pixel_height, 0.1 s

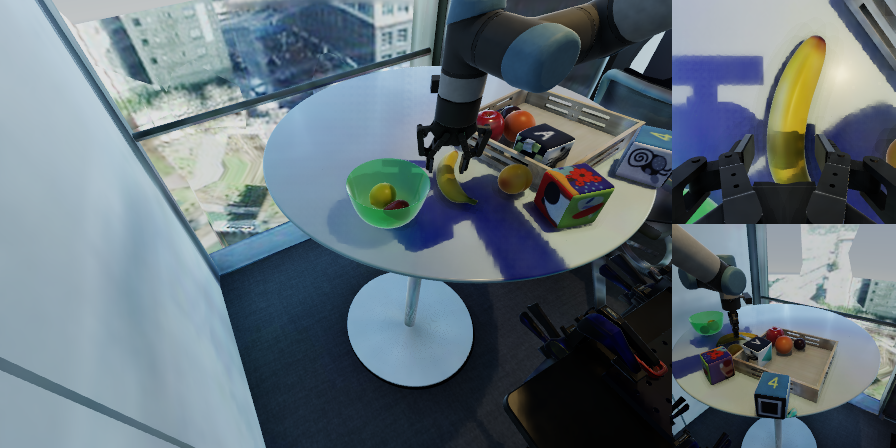R 193 419 555, 0 100 0, 99 0 -16, 54. Camera 463, -7 72 69, 100 9 0

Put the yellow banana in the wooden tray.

R445172028500500500499
